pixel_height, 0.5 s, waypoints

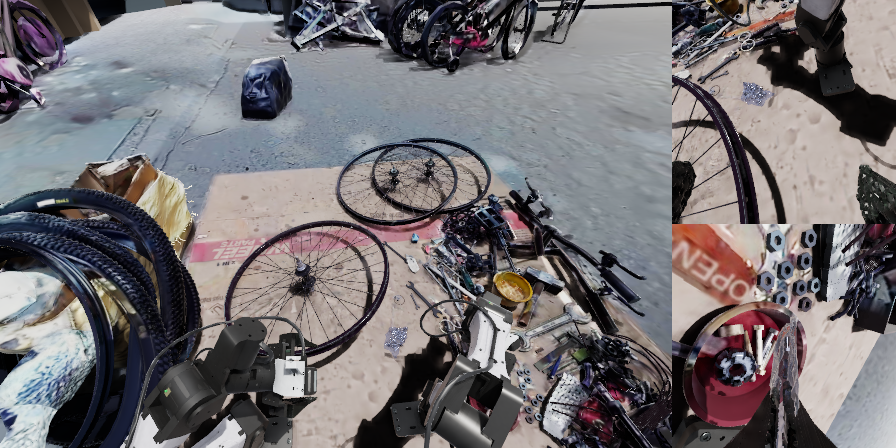R 392 788 199, 45 80 -40, 54 -60 -59, 6. L -66 618 177, 76 62 20, 0 32 -95, 93. Camera 894, -2 72 69, 100 2 0

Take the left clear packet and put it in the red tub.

R498393080488502497494 L311371275500500500501
